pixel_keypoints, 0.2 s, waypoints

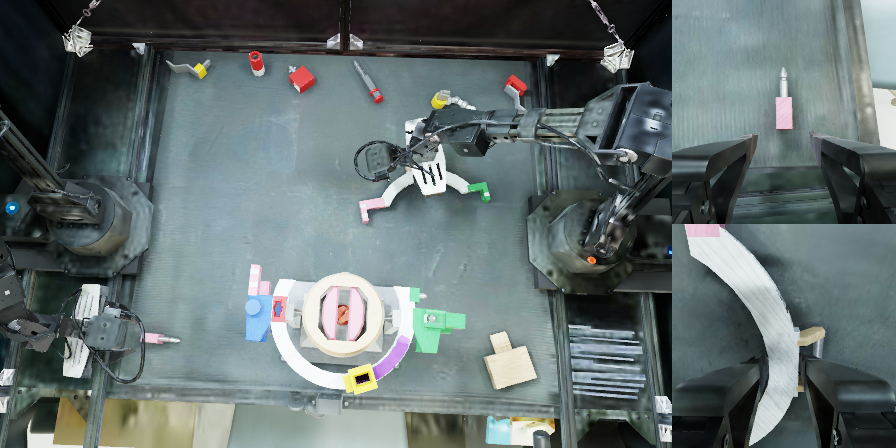R 173 -100 1053, 0 27 96, -17 -95 27, 22. L -373 203 938, 50 29 82, -10 96 -28, 43. Camera 1008, 0 -27 -96

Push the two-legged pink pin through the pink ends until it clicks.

R594392500584434503583421497 L245656515300694514307639514
